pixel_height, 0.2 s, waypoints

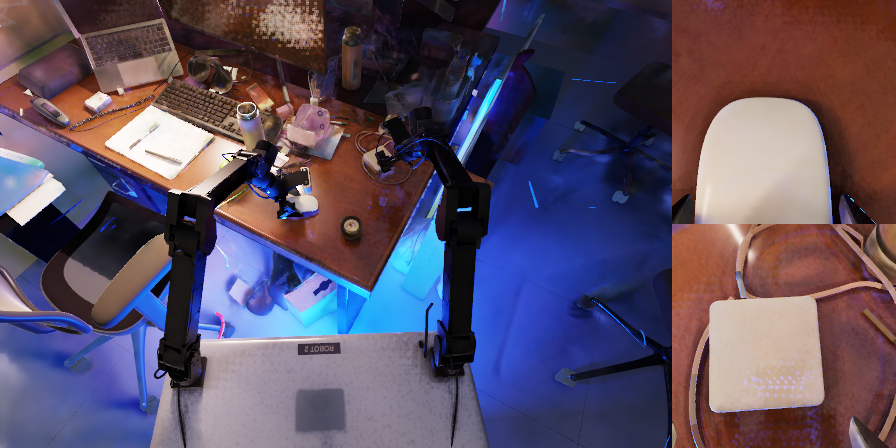R 166 812 757, -32 80 51, 86 1 52, 84. L -113 871 624, 55 83 6, 13 -2 -99, 71. Camera 886, 0 84 54, 100 0 0

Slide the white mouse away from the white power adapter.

R392157075501499501499 L298204016500499500471
